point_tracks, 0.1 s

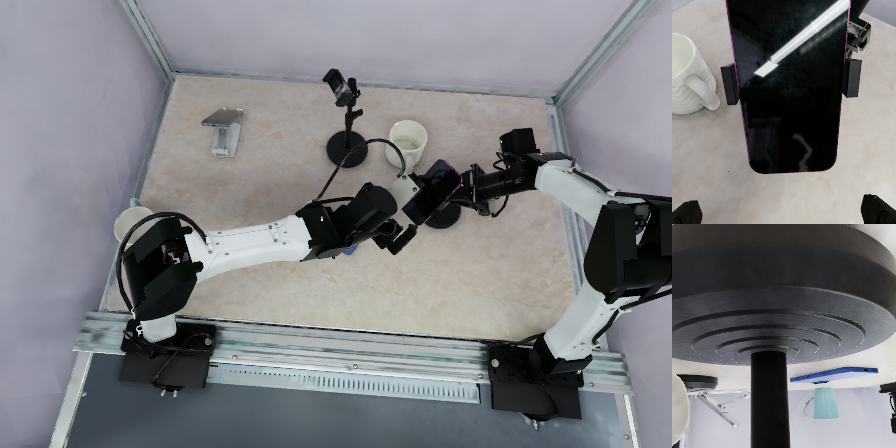R 267 -66 898, -75 18 64, -9 92 -37, 16. L 131 -24 792, 64 -21 74, 60 73 -31, 91. Camera 883, 1 -37 -93
0: (497.3, 184.4, 0.822)
1: (446.2, 190.1, 0.905)
2: (446.4, 203.3, 0.891)
10: (364.6, 224.4, 0.703)
11: (415.0, 231.8, 0.774)
12: (380.9, 194.1, 0.809)

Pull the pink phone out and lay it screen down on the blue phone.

0: (497.3, 184.4, 0.822)
1: (446.2, 193.0, 0.902)
2: (446.4, 200.4, 0.894)
10: (374.0, 224.4, 0.716)
11: (423.4, 230.5, 0.786)
12: (388.5, 193.5, 0.821)
